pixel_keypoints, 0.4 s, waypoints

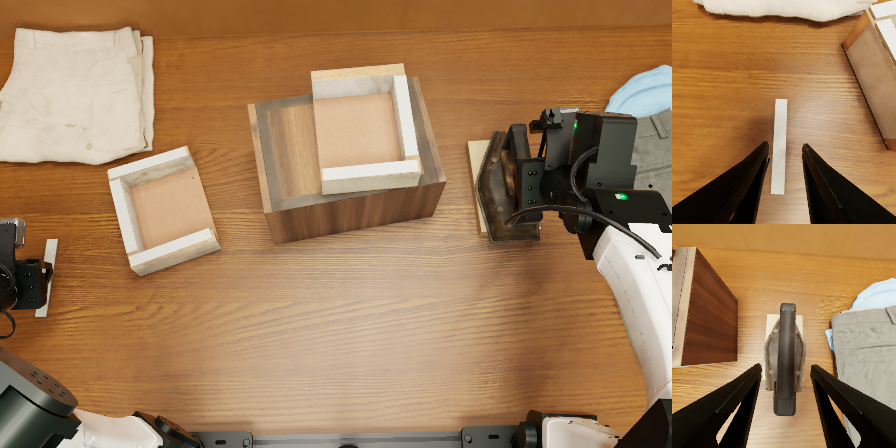R 287 -74 812, -2 -28 96, 100 -8 0, 54. L -470 72 886, 0 -22 97, 100 -4 -1, 36. Camera 907, -1 -35 -94

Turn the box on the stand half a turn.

R717382383632390386681348403 L157608500218567500185570500
